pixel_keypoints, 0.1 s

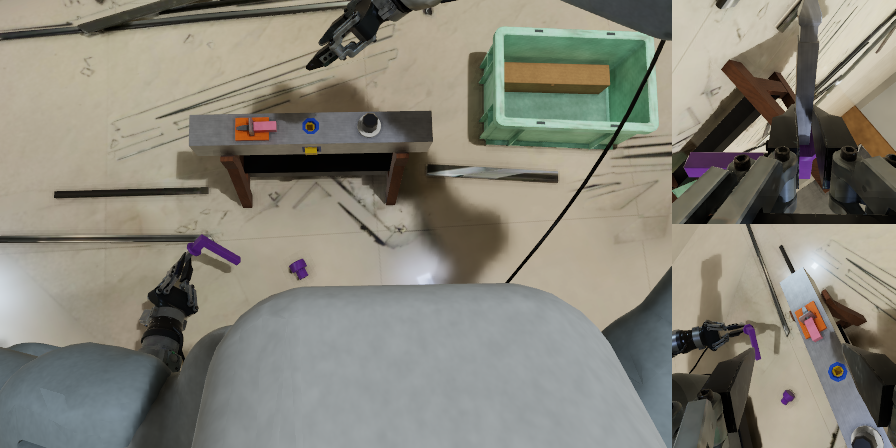R -25 -241 742, -68 28 68, 27 -77 58, 60. L -294 67 1035, 4 -75 66, -71 -49 -51, 10. Camera 1196, 0 -16 -99

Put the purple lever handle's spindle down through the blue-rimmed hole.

R546172497475267499490222496 L350598479360511473369519469
